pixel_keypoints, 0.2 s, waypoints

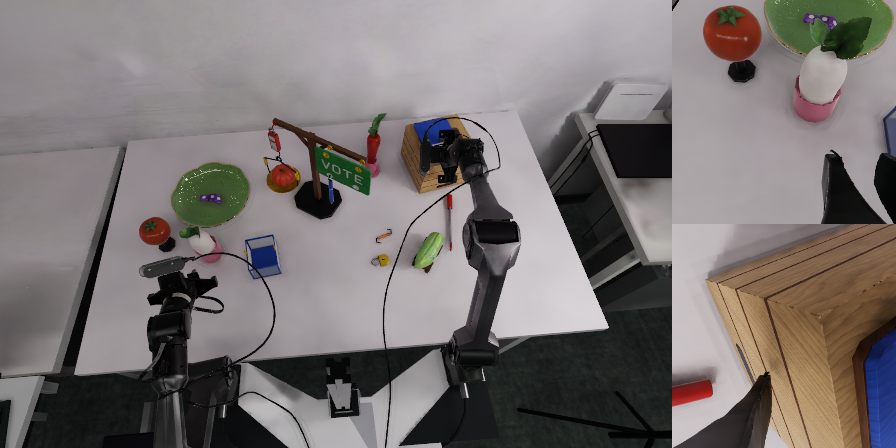R 318 -195 1135, 2 -9 100, 0 -100 -9, 99. L -345 122 894, -21 -30 93, 96 -26 13, 23. Camera 1034, -3 -49 -87

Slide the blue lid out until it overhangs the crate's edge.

R617396499606434499606370498 L345615500364573500342583499
